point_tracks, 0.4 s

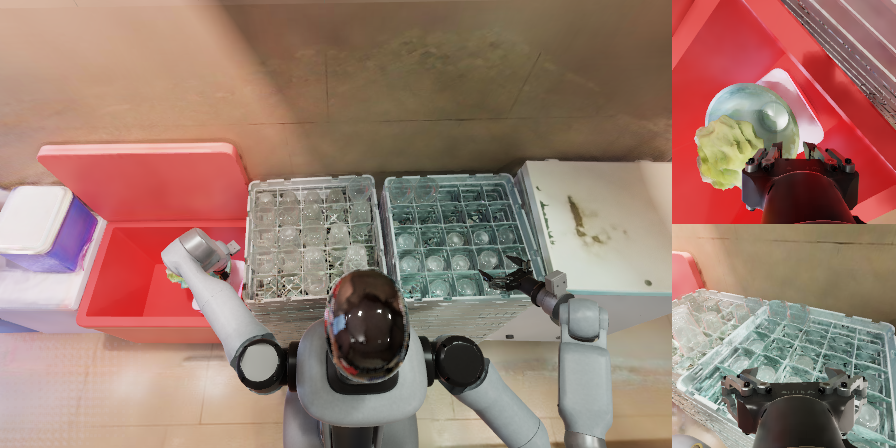R 471 117 1133, -36 -36 86, 89 -39 21, 101. L -480 222 1565, -22 40 89, 72 68 -13, 33. Camera 1942, -1 -47 -88
0: (523.7, 282.5, 1.030)
1: (475.8, 271.2, 1.120)
2: (508.2, 254.5, 1.146)
10: (218.9, 268.8, 1.458)
11: (224.8, 281.9, 1.561)
12: (216.2, 272.9, 1.568)

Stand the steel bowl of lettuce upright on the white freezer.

10: (215.5, 276.5, 1.468)
11: (219.9, 289.0, 1.571)
12: (214.1, 278.3, 1.581)
